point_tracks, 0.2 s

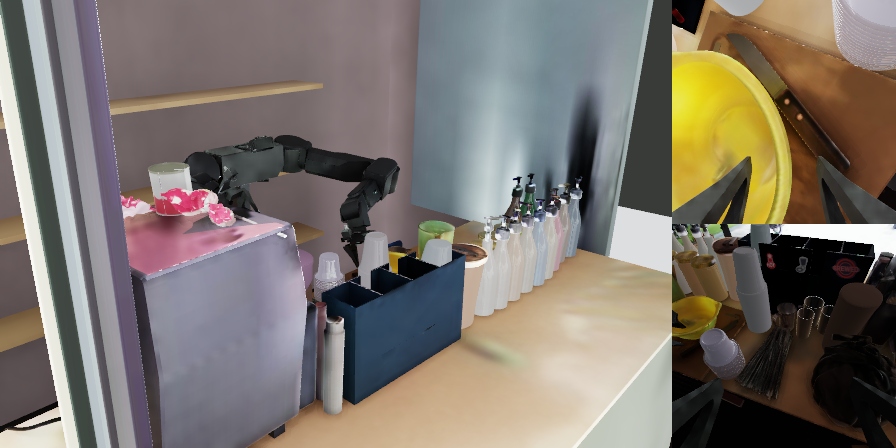R -248 -17 1623, 81 54 -21, -43 31 -85, 99. L 91 120 1862, 22 97 -15, -88 26 40, 51. Base. Camera 829, 0 -94 -34
0: (212.2, 194.3, 1.649)
1: (257.5, 211.3, 1.674)
2: (233.1, 224.4, 1.573)
10: (356.4, 225.2, 1.880)
11: (354.8, 264.5, 1.876)
12: (375.0, 259.3, 1.848)
base: (0.000, 0.000, 0.000)

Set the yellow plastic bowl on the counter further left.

0: (212.1, 194.5, 1.649)
1: (257.5, 211.4, 1.674)
2: (233.1, 224.5, 1.573)
10: (356.7, 225.5, 1.880)
11: (355.2, 264.8, 1.877)
12: (375.2, 259.6, 1.849)
